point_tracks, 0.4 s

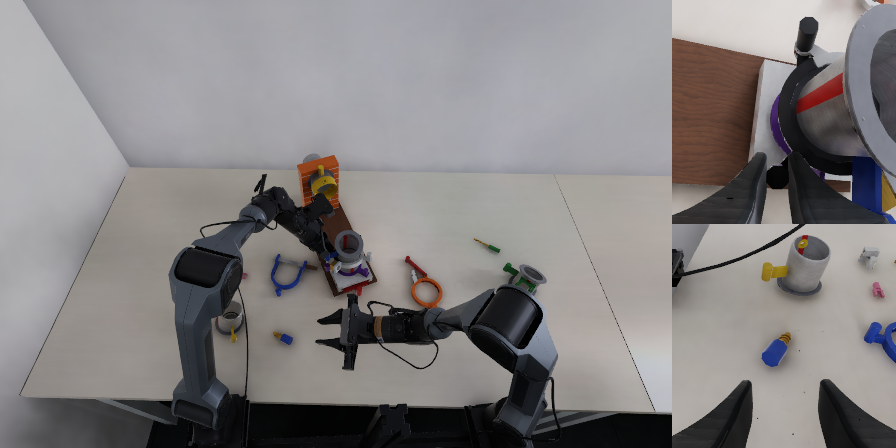R -31 247 866, -89 15 42, 8 -87 49, 38. L -23 56 975, 53 47 71, 42 58 -70, 12. Camera 929, 0 -57 -82
0: (371.6, 330.1, 0.815)
1: (321.4, 344.8, 0.851)
2: (323.9, 319.1, 0.880)
10: (299.5, 223.9, 0.890)
11: (329.8, 249.6, 0.964)
12: (324.8, 242.0, 0.986)

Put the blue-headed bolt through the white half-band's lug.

0: (358.1, 342.3, 0.821)
1: (309.7, 352.1, 0.867)
2: (315.6, 327.1, 0.897)
10: (299.5, 224.0, 0.890)
11: (328.8, 248.3, 0.968)
12: (325.6, 243.5, 0.982)
